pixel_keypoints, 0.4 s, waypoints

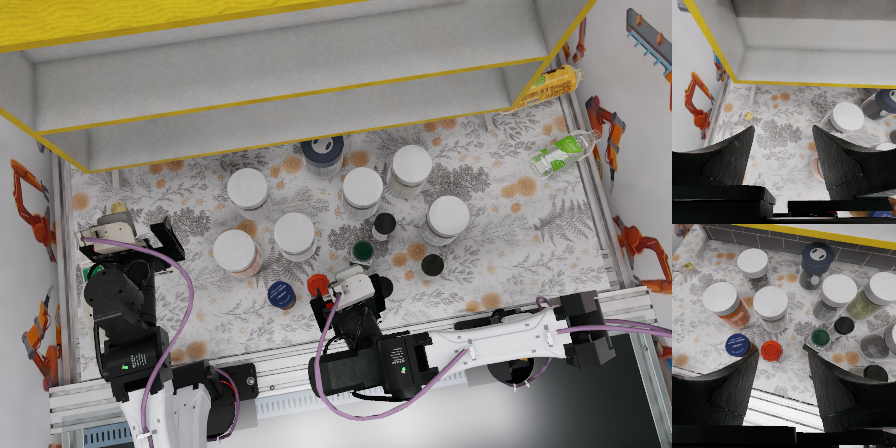R 2 105 920, -36 -73 58, 92 -37 11, 63. L -325 4 896, -20 -85 48, 98 -21 3, 77. Camera 1130, 0 -22 -98

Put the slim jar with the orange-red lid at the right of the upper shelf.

R526695492476616488518589485 L308607473335497470280512469
